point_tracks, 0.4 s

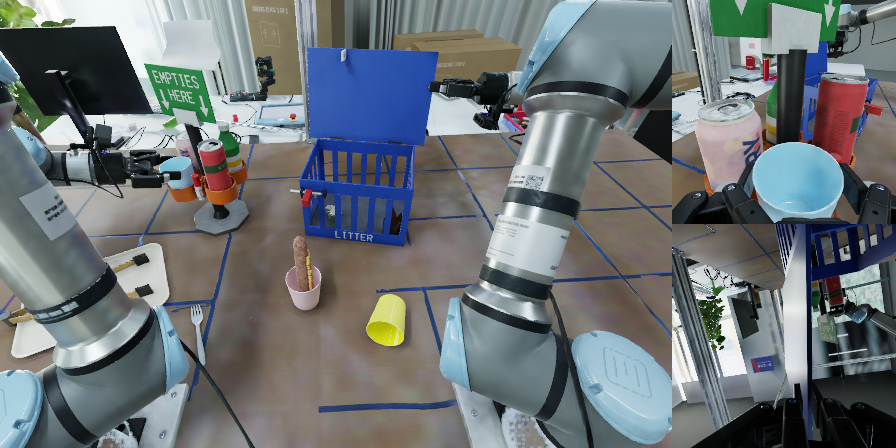R 237 -339 824, -100 -6 6, -9 52 -85, 13. L -389 -140 825, 87 -10 48, 44 59 -68, 75. Camera 651, -2 -73 -68
0: (482.0, 88.5, 0.817)
1: (431.1, 85.5, 0.838)
2: (433.2, 87.8, 0.810)
10: (121.2, 167.9, 0.767)
11: (181.0, 176.6, 0.793)
12: (176.2, 158.4, 0.858)

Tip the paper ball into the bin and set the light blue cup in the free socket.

0: (482.0, 88.5, 0.817)
1: (431.2, 85.5, 0.838)
2: (433.2, 87.8, 0.810)
10: (121.7, 168.1, 0.768)
11: (181.7, 177.6, 0.791)
12: (176.4, 157.8, 0.862)
